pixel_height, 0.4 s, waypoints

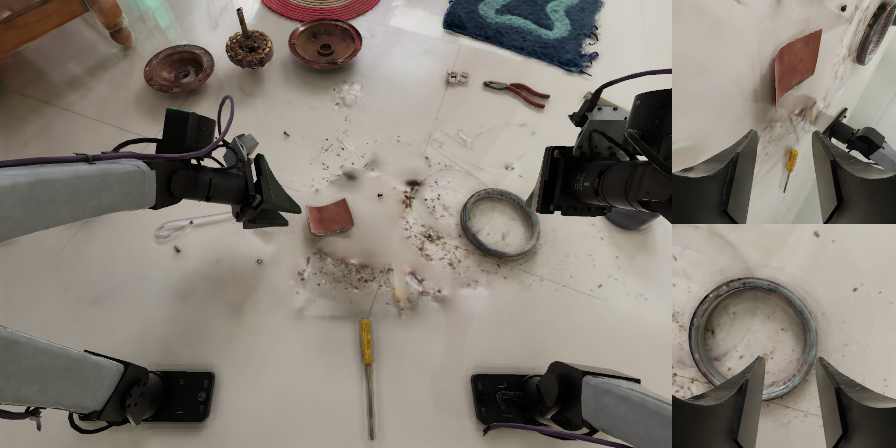R 360 455 251, 6 82 58, 100 -3 -5, 41. L -92 494 247, 76 62 19, 60 -79 14, 45. Camera 551, 0 91 41, 100 0 0

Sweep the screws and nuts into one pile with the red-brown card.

R559205087505520501499 L299214048500502493499
